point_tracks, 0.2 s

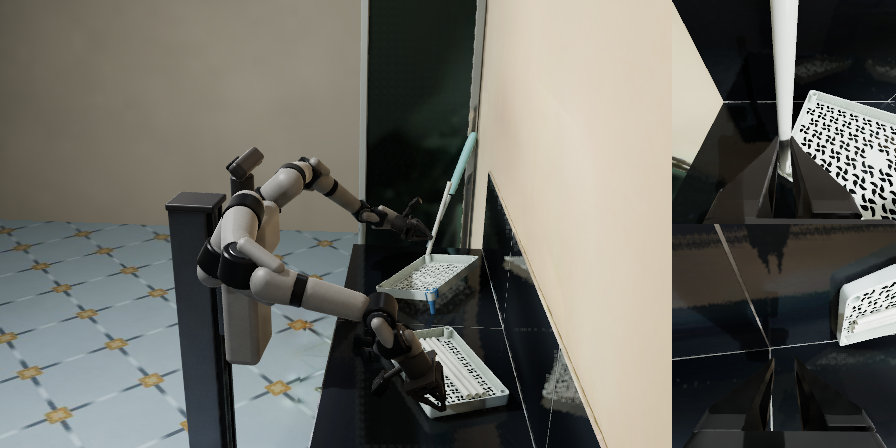R 212 361 1346, 52 80 30, 16 -44 89, 25. L 320 42 2275, 92 39 -9, -20 26 -94, 13. Base. Camera 925, 0 -94 -34
0: (412.0, 358.6, 1.310)
1: (440.8, 410.0, 1.326)
2: (441.2, 395.0, 1.366)
10: (397.3, 222.8, 2.286)
11: (429.4, 237.8, 2.259)
12: (430.1, 235.1, 2.291)
base: (0.000, 0.000, 0.000)

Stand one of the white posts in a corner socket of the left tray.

0: (412.0, 358.7, 1.310)
1: (440.8, 410.0, 1.326)
2: (441.2, 395.0, 1.366)
10: (397.6, 224.4, 2.286)
11: (430.0, 238.6, 2.265)
12: (430.4, 237.0, 2.284)
